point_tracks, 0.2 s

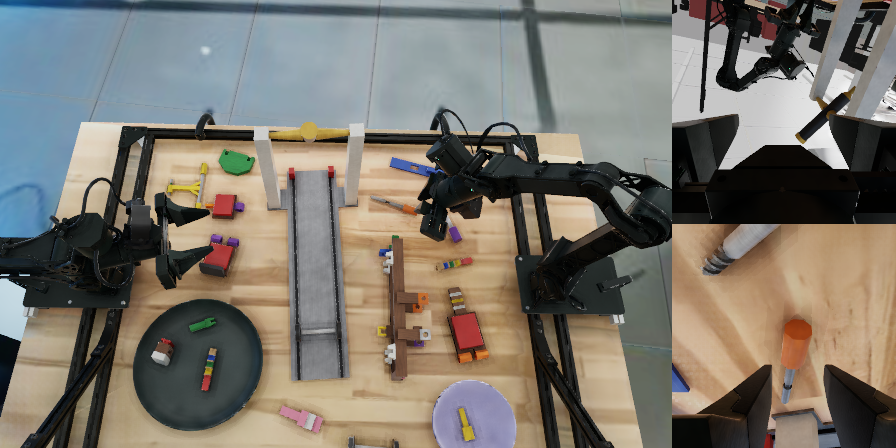R 185 -44 1102, -45 21 87, -31 87 -38, 28. L -237 13 907, 97 -21 10, -23 -76 60, 80. Camera 1037, 2 -40 -92
0: (455.5, 189.4, 0.998)
1: (422.4, 195.1, 1.111)
2: (417.0, 213.6, 1.094)
10: (138.0, 245.8, 0.894)
11: (203.0, 210.7, 0.937)
12: (207.1, 253.4, 0.876)

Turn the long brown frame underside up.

0: (457.7, 187.9, 0.982)
1: (422.9, 195.1, 1.094)
2: (420.6, 215.5, 1.077)
10: (138.0, 245.8, 0.894)
11: (203.0, 210.6, 0.937)
12: (207.1, 253.3, 0.877)
